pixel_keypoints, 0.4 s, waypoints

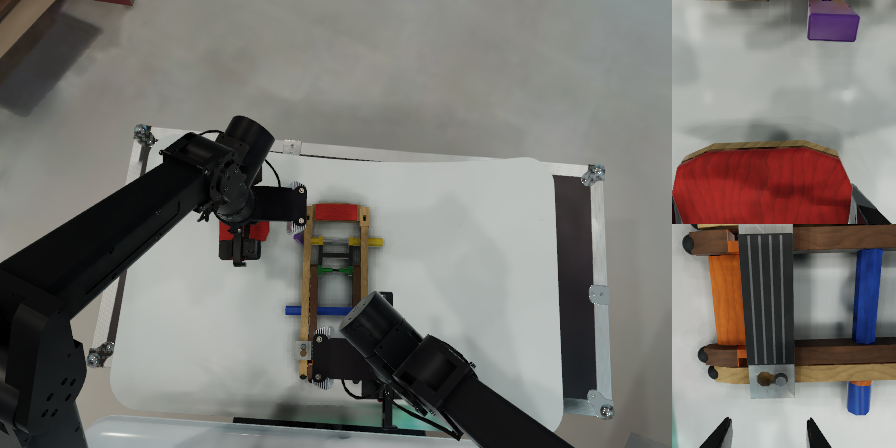R 56 191 663, -17 20 97, 3 -98 20, 36. L -142 -6 733, 1 23 97, 3 97 -23, 78. Camera 759, 0 -22 -98

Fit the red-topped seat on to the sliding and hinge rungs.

R570706497543724496544670496 L418459417427527431445479421
